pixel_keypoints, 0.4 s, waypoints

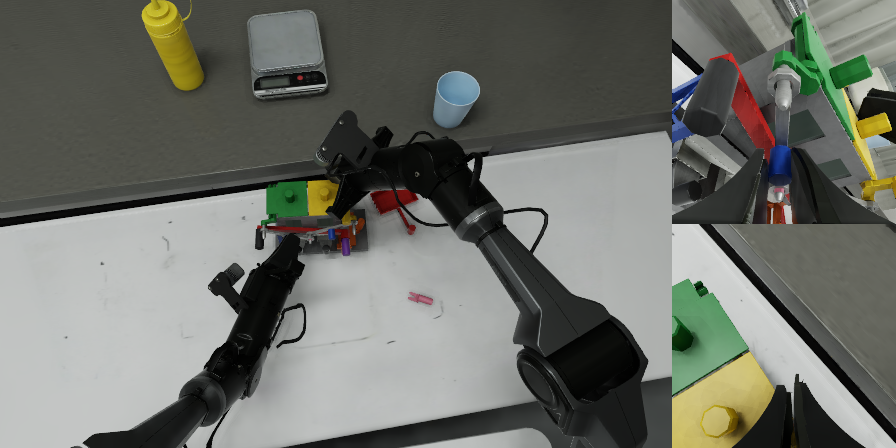R -2 -79 703, -54 -4 84, 50 -82 28, 0. L -76 34 712, 30 -79 54, 51 -35 -78, 10. Camera 794, 0 -38 -92

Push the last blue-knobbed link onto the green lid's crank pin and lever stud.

R543431511494455507501438512 L425625502457525508451530497
